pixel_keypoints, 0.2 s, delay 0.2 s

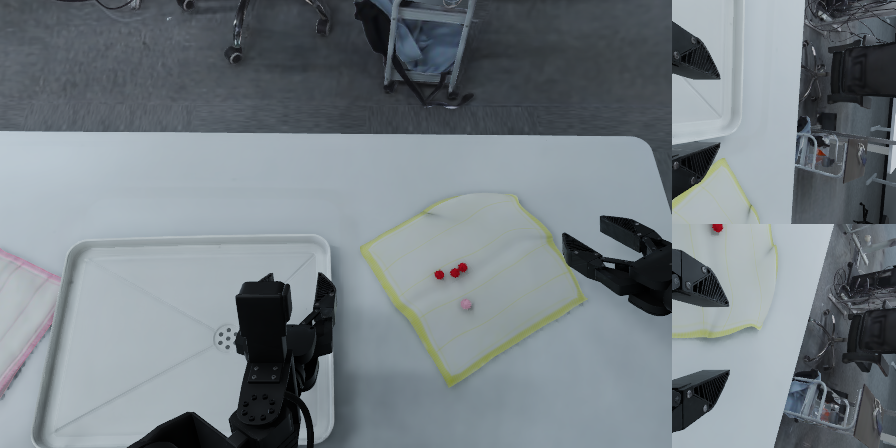R 351 11 786, -35 -40 84, 90 -37 20, 60. L -51 75 721, 6 -52 86, 100 -2 -8, 60. Camera 784, 0 -47 -88

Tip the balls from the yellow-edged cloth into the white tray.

R804560537715517533755489530 L503682517529585519475593516
